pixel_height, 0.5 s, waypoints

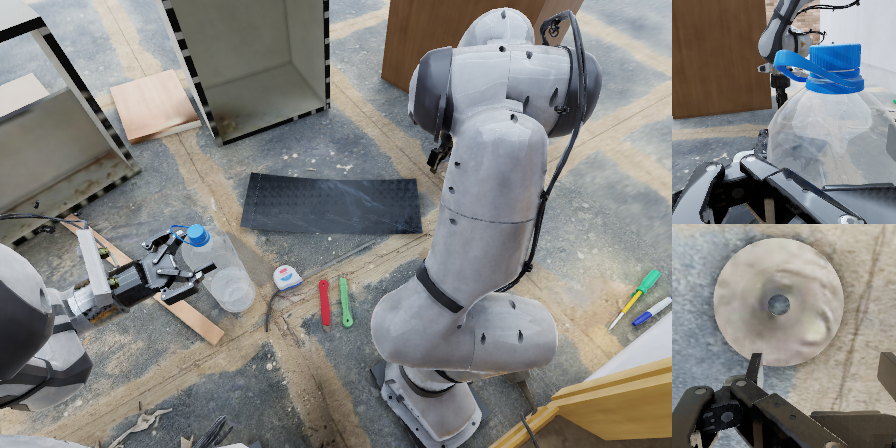R 328 814 747, 0 100 1, -76 1 -65, 84. L -251 596 335, 85 -2 53, 53 0 -85, 83. Camera 858, 0 84 55, 100 0 0

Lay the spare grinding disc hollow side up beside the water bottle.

R446160039500500500499 L206247262500500500460
